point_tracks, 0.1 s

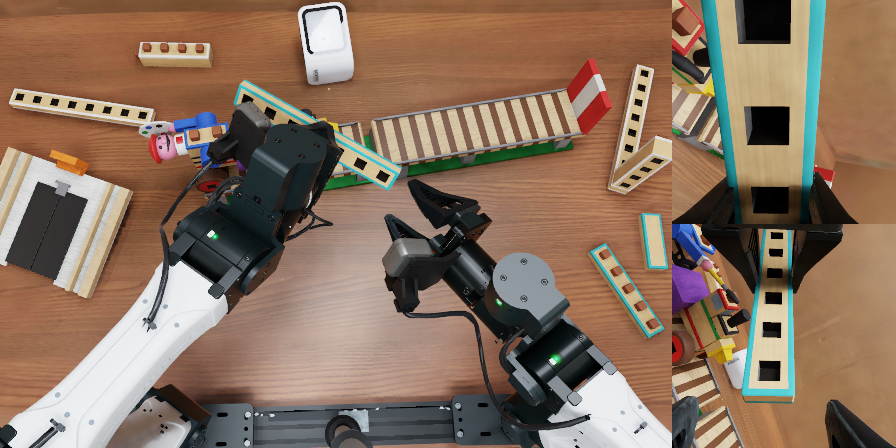R 83 -24 678, -61 -70 37, 37 -67 -65, 57. L -19 -103 697, 31 -58 76, 38 -66 -65, 31. Camera 910, 1 -31 -95
0: (475.0, 277.2, 0.634)
1: (391.3, 225.2, 0.703)
2: (420.2, 181.2, 0.653)
10: (284.4, 192.2, 0.606)
11: (328.3, 124.8, 0.681)
12: (313.6, 155.8, 0.714)

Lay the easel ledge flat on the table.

0: (464.4, 266.9, 0.639)
1: (382.9, 214.9, 0.708)
2: (412.2, 170.8, 0.658)
10: (284.4, 192.2, 0.606)
11: (323.9, 134.6, 0.691)
12: (318.1, 146.8, 0.704)
